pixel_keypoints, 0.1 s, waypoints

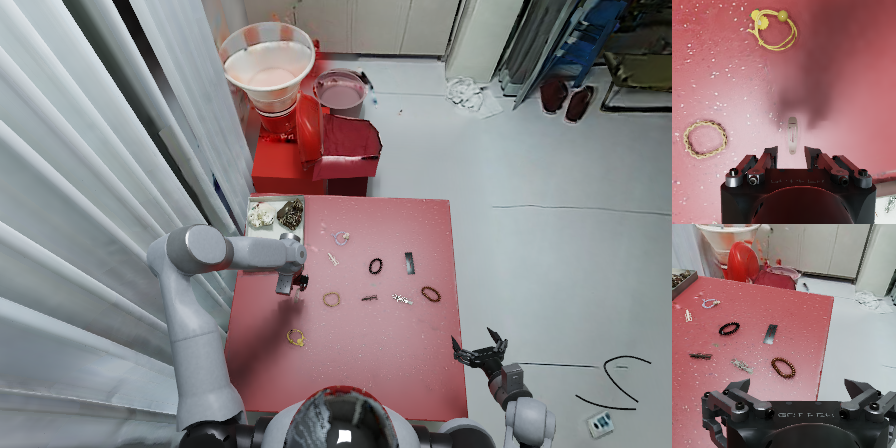R 375 303 1138, -15 -44 89, 98 -20 6, 102. L -131 220 1354, 1 46 89, -99 -14 9, 31. Camera 1357, -1 -46 -89

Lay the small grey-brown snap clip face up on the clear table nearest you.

L457585507456601506468604506
